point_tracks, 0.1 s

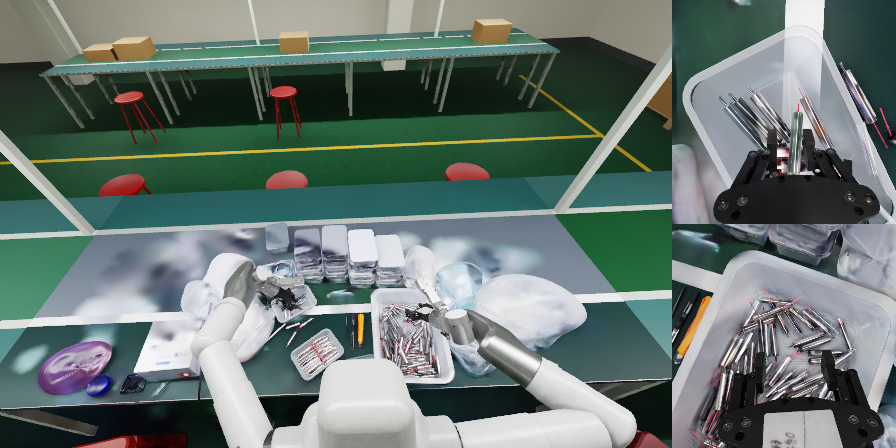R 289 310 1036, -22 8 97, 93 -29 24, 50. L -177 342 1227, 52 56 64, 9 71 -70, 23. Camera 1161, -3 -69 -72
0: (433.6, 316.9, 0.920)
1: (406.8, 312.6, 1.028)
2: (423.4, 305.7, 1.045)
10: (276.9, 292.0, 1.150)
11: (294.9, 307.9, 1.212)
12: (295.0, 298.9, 1.242)

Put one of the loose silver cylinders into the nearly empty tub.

0: (433.5, 317.0, 0.920)
1: (406.9, 312.6, 1.028)
2: (423.4, 305.8, 1.045)
10: (275.4, 288.2, 1.130)
11: (293.9, 304.5, 1.192)
12: (294.0, 295.4, 1.222)
